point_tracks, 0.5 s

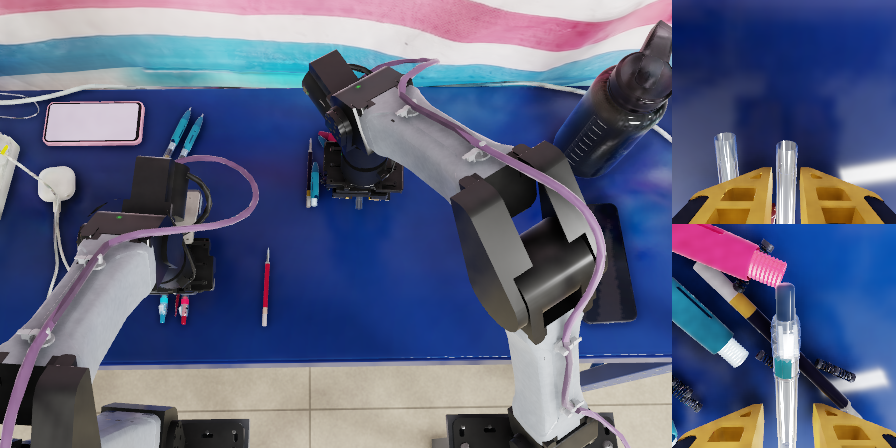R 34 -46 901, -1 32 95, 100 5 -1, 21. L -199 64 859, -1 19 98, 100 -1 2, 10. Camera 847, 1 -33 -94
0: (364.7, 154.5, 0.787)
1: (345.5, 189.9, 0.901)
2: (374.8, 191.4, 0.901)
10: (163.5, 260.4, 0.741)
11: (197.1, 272.3, 0.859)
12: (174.7, 272.6, 0.859)

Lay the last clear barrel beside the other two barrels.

0: (363.7, 155.6, 0.792)
1: (352.0, 190.9, 0.906)
2: (366.3, 191.6, 0.906)
10: (163.0, 255.8, 0.735)
11: (199.1, 267.7, 0.853)
12: (172.2, 268.0, 0.853)
